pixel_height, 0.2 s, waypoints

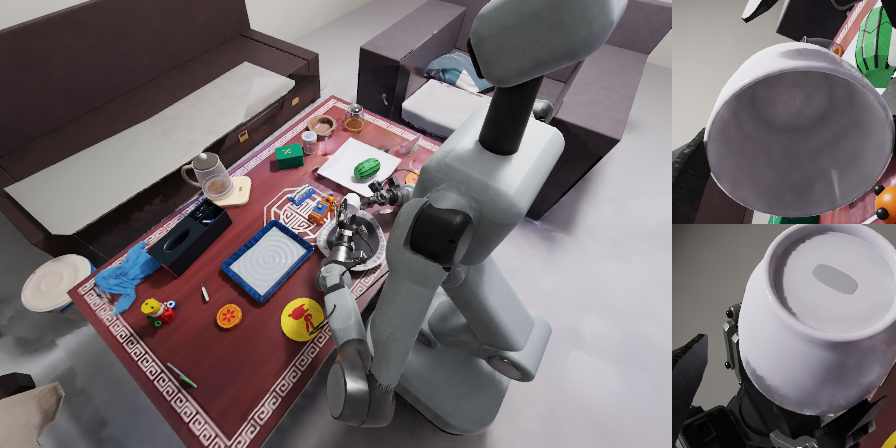R 68 835 649, -82 -31 -47, -48 83 29, 88. L 49 833 641, 14 4 99, 44 89 -10, 71. Camera 1035, 0 83 56, 100 0 0

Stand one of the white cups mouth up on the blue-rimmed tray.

R356205198500500500501 L342210199488501507487
